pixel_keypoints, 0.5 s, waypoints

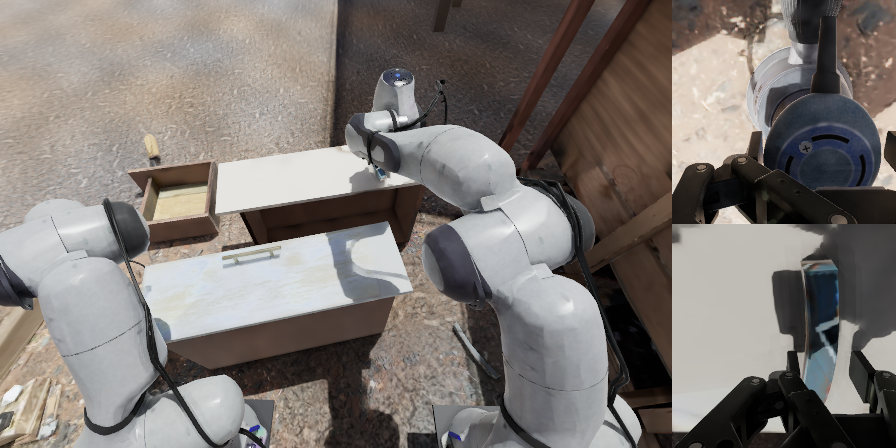R 131 -209 998, -1 34 94, -98 17 -7, 42. L -681 329 1016, 3 58 82, -91 35 -22, 88. Camera 1111, -4 -57 -82

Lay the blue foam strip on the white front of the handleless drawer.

R564378385579417381549411412 L240624378267650411297621376
